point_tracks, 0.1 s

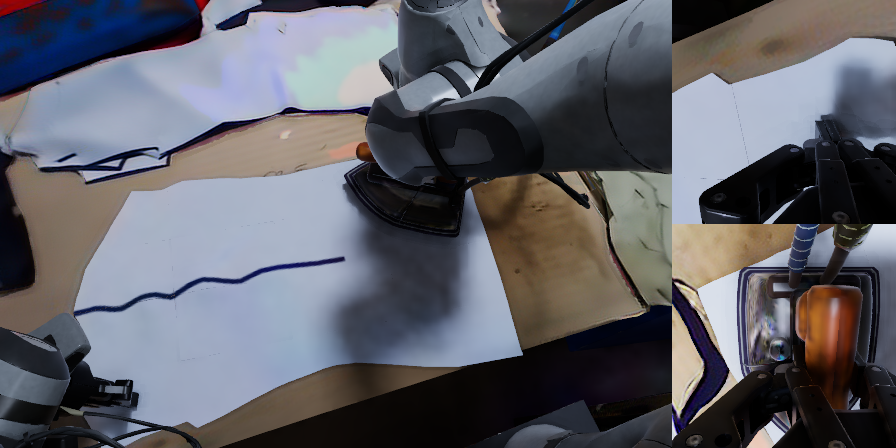R 148 -89 837, 14 42 90, -23 89 -38, 32. L -309 263 802, 36 41 84, -93 15 32, 0. Camera 857, 0 -39 -92
0: (432.6, 121.7, 0.730)
1: (433.3, 153.3, 0.847)
2: (427.9, 181.4, 0.827)
10: (67.9, 387.6, 0.701)
11: (124.7, 399.9, 0.806)
12: (135.6, 399.3, 0.799)

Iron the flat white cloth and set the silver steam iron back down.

0: (393.1, 122.9, 0.713)
1: (397.2, 162.7, 0.825)
2: (395.1, 174.0, 0.817)
10: (69.8, 387.8, 0.705)
11: (125.3, 400.9, 0.809)
12: (136.2, 400.3, 0.802)
